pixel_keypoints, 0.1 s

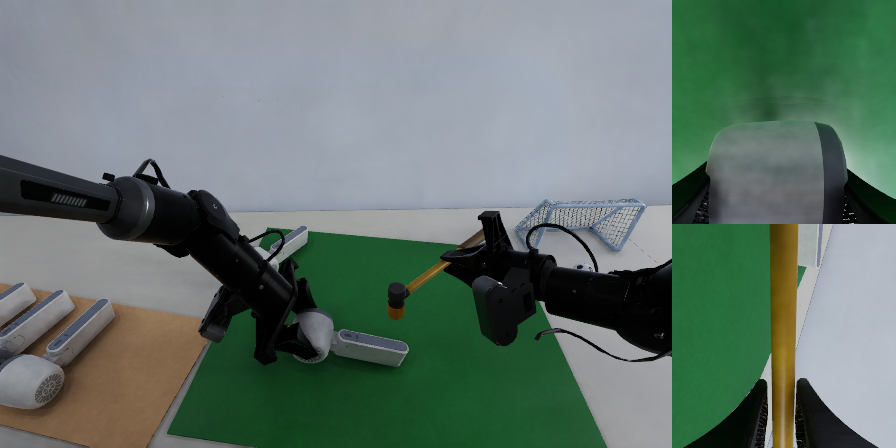R 176 58 507, -59 -6 80, -29 -91 -28, 13. L -39 158 485, 55 70 45, 7 -57 82, 51. Camera 470, 2 -81 -59

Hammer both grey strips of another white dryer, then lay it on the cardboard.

R694583498612570496609553503 L415590521470637522464694533
